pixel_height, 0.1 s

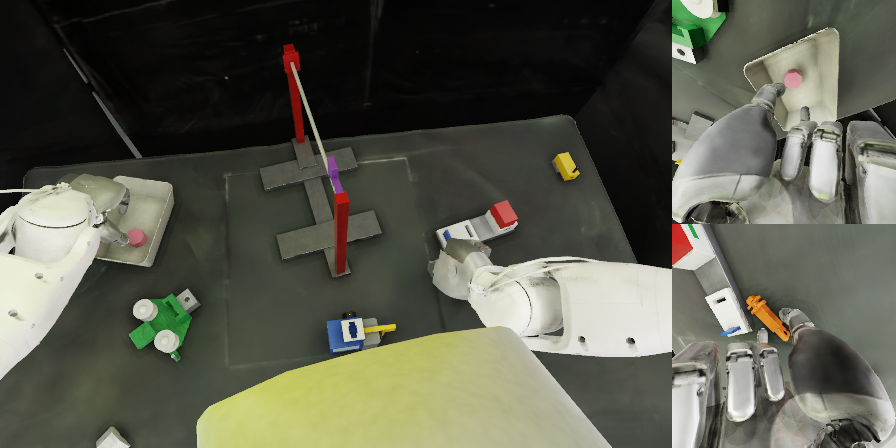R 230 776 259, 38 84 39, 72 0 -70, 34, tips -51 -74 199, -47 -116 199, -27 -77 97, -7 -79 92, 11 -86 82. L -389 721 332, -20 98 -1, -25 -4 97, 41, tips -51 68 197, -51 119 197, -27 78 98, -5 80 94, 13 86 84. Camera 800, 0 91 42, 100 0 0

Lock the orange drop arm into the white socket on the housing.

R461271015500500500501t500499500i500501500r500500500 L120224079500500500502t500500500i500499500r500500500
